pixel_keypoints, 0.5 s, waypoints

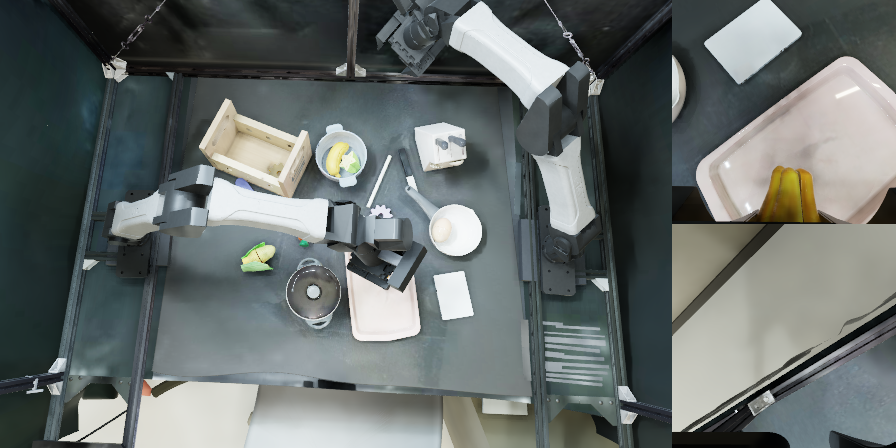R 126 -369 964, -10 -22 97, 75 63 22, 72. L 81 84 939, 42 47 78, -54 82 -20, 44. Camera 983, 0 -23 -97

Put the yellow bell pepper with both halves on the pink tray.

R570241500542235501570274499 L515524523525582521545533525
